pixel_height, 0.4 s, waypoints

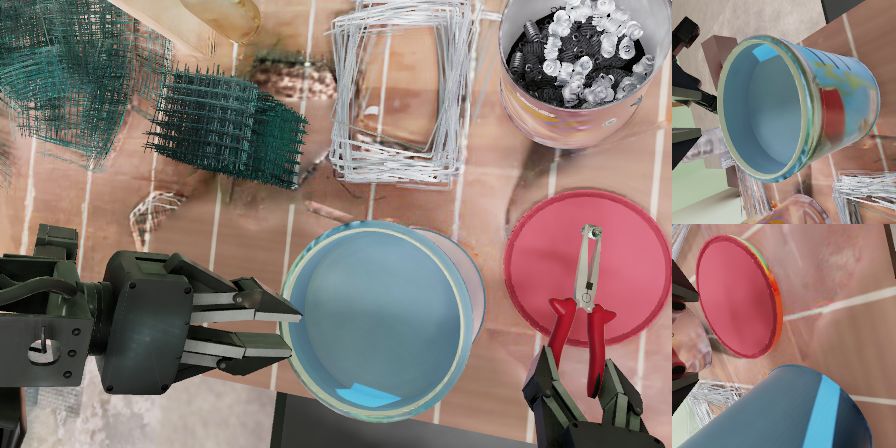R 54 575 -111, -16 75 65, -91 -37 21, 53. L -172 408 -59, 66 75 -12, 32 -13 94, 22. Camera 703, -29 96 4, 96 29 0

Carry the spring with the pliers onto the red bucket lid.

R578369107506494487493 L273327295500500500501
